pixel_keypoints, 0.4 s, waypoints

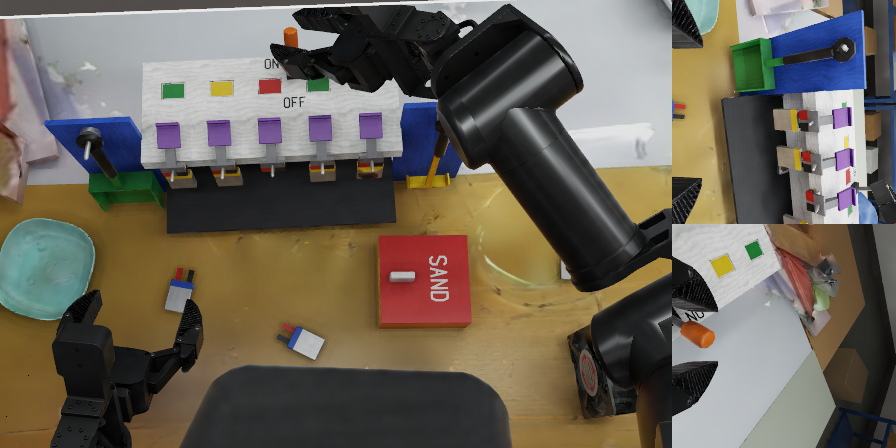R -54 -231 938, -69 -26 67, 54 -81 23, 44. L -231 86 925, 9 -64 77, 99 9 -3, 105. Camera 1104, 0 -27 -96

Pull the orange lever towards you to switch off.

R518257495437267496463213495
